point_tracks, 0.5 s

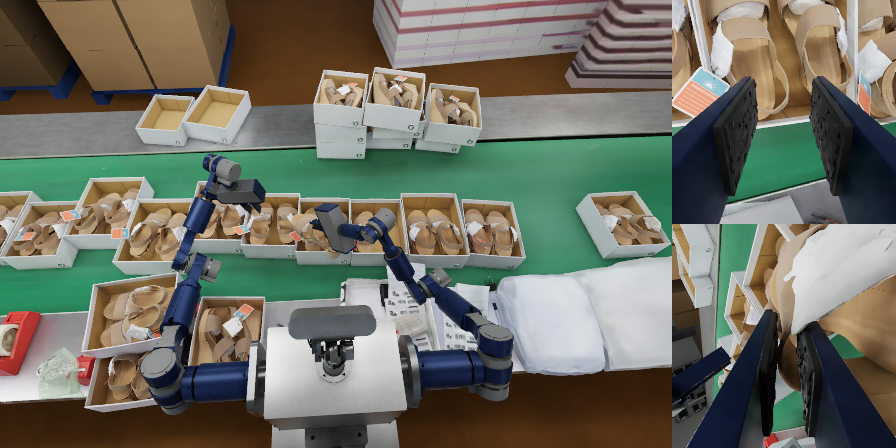R -71 0 1238, -53 -10 84, 38 86 34, 9. L -292 -54 1293, 19 39 90, 98 -2 -20, 28. Camera 1300, 1 -56 -83
0: (333.6, 227.8, 1.137)
1: (313.5, 220.3, 1.233)
2: (316.9, 227.7, 1.243)
10: (239.7, 193.3, 1.184)
11: (260.5, 208.7, 1.288)
12: (247.9, 209.1, 1.297)

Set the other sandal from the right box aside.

0: (301.0, 247.8, 1.084)
1: (276.9, 244.2, 1.169)
2: (280.3, 248.7, 1.177)
10: (239.7, 193.3, 1.184)
11: (260.4, 208.6, 1.288)
12: (248.0, 209.0, 1.297)
